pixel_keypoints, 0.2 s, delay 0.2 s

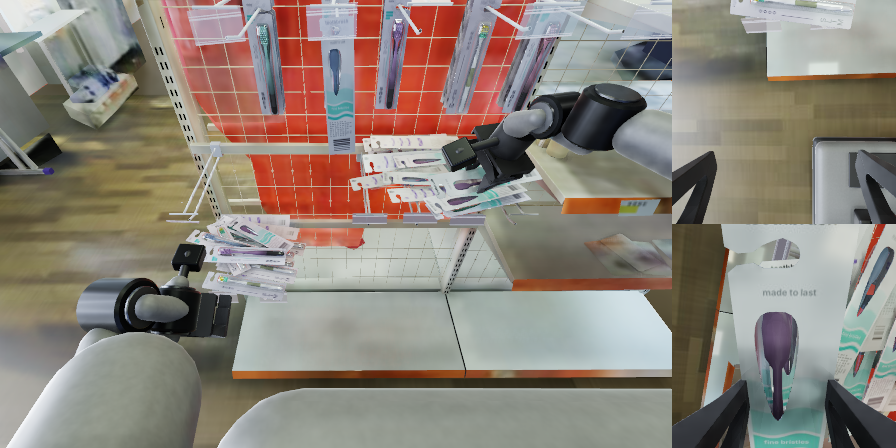R 266 -86 626, -13 46 88, -28 -87 41, 46. L -247 164 595, -8 31 95, 100 6 6, 89. Base. Camera 1296, 0 -70 -72

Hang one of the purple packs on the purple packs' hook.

R679354437633432467627387451 L337631500 B500500500
